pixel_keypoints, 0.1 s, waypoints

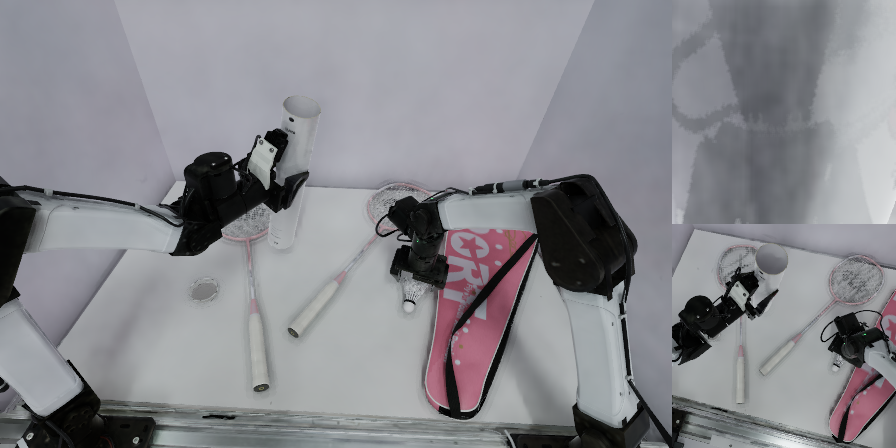R 191 139 824, 4 64 76, -93 -26 26, 75. L -90 -113 692, 61 -51 61, 76 59 -26, 64. Camera 670, 2 -75 -66

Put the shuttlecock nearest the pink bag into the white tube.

R587543499598594501561579498 L410457500469432502442400499
